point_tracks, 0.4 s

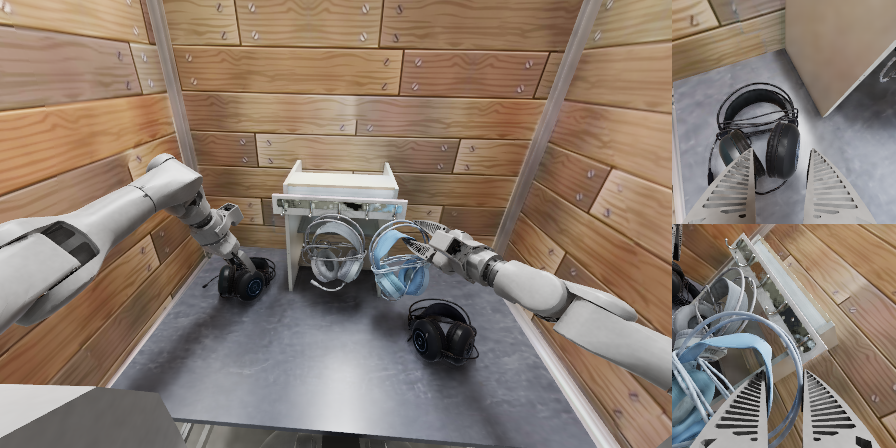R 210 23 739, -41 -29 87, 51 -86 -4, 47. L -297 133 856, 14 60 79, 90 25 -35, 72. Base. Camera 685, 2 -88 -48
0: (446.4, 248.8, 0.635)
1: (406.5, 243.1, 0.741)
2: (419.4, 222.1, 0.738)
10: (224.4, 245.5, 0.762)
11: (253.5, 270.5, 0.841)
12: (230.7, 261.7, 0.872)
base: (0.000, 0.000, 0.000)

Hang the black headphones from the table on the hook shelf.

0: (444.4, 246.4, 0.642)
1: (409.3, 234.6, 0.747)
2: (413.8, 227.2, 0.746)
10: (224.4, 245.5, 0.762)
11: (253.7, 270.6, 0.840)
12: (230.4, 261.7, 0.873)
